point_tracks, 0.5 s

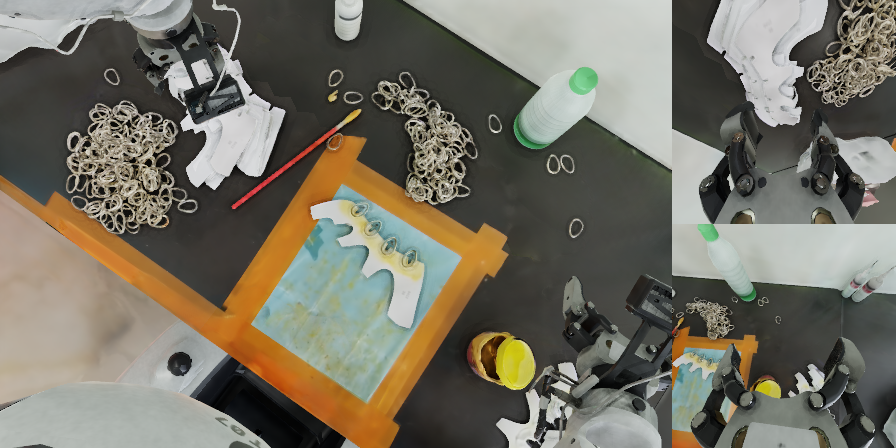R 327 90 710, 38 -63 68, 88 46 -7, 120. L -208 -208 866, -3 25 97, -89 43 -14, 69. Camera 927, 0 -15 -99
0: (615.7, 388.6, 0.629)
1: (567.8, 274.8, 0.715)
2: (681.0, 332.8, 0.705)
10: (166.3, 25.4, 0.750)
11: (156.2, 86.6, 0.860)
12: (216.0, 61.3, 0.873)

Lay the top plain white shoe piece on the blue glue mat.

10: (166.3, 20.6, 0.771)
11: (157.1, 80.6, 0.881)
12: (214.6, 56.0, 0.893)
